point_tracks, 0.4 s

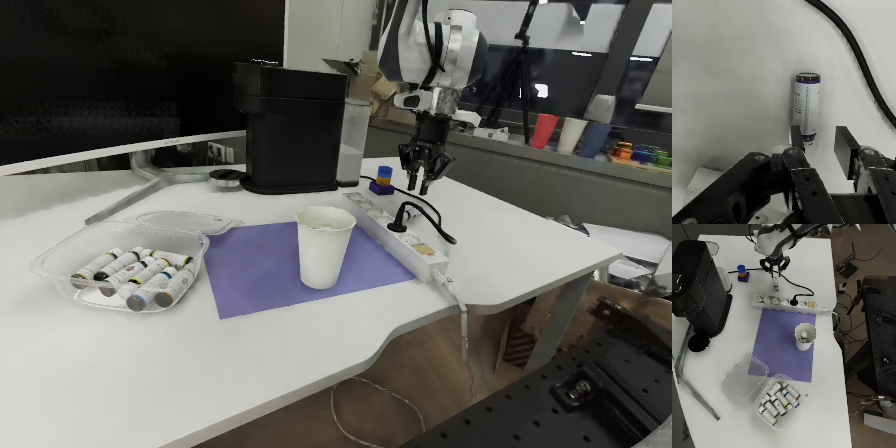R 189 -84 790, -11 90 42, 68 38 -63, 30. Camera 321, 11 -90 -43
0: (429.6, 135.3, 0.740)
1: (409.1, 184.4, 0.806)
2: (427.0, 191.1, 0.775)

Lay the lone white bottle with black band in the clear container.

0: (426.2, 146.1, 0.748)
1: (403.2, 192.5, 0.821)
2: (426.9, 202.2, 0.777)
